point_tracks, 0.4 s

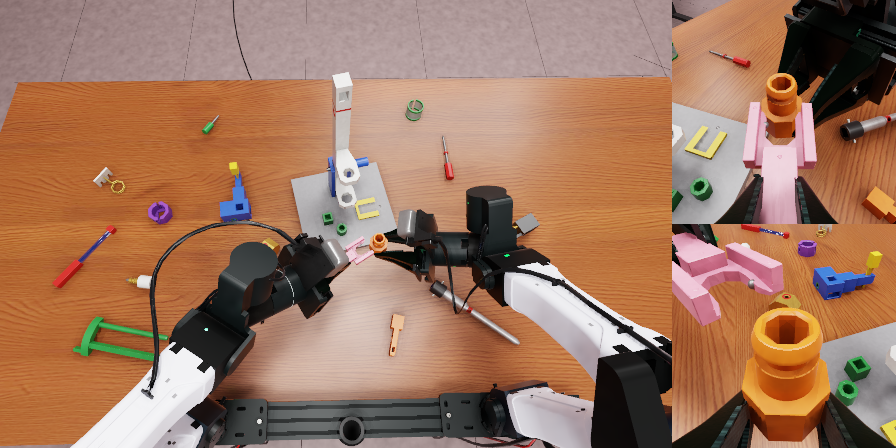R 81 40 683, -92 -1 38, 16 -92 36, 30. L 8 62 632, 77 -29 57, 53 79 -31, 15. Camera 795, 1 -37 -93
0: (454.0, 249.4, 0.637)
1: (380.7, 260.3, 0.674)
2: (384.0, 233.6, 0.692)
10: (277.3, 291.2, 0.564)
11: (346.7, 271.3, 0.627)
12: (334.9, 253.4, 0.638)

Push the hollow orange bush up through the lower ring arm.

0: (454.6, 247.6, 0.636)
1: (381.9, 250.6, 0.676)
2: (383.2, 239.7, 0.684)
10: (277.5, 291.0, 0.565)
11: (344.0, 267.4, 0.631)
12: (337.3, 257.3, 0.637)
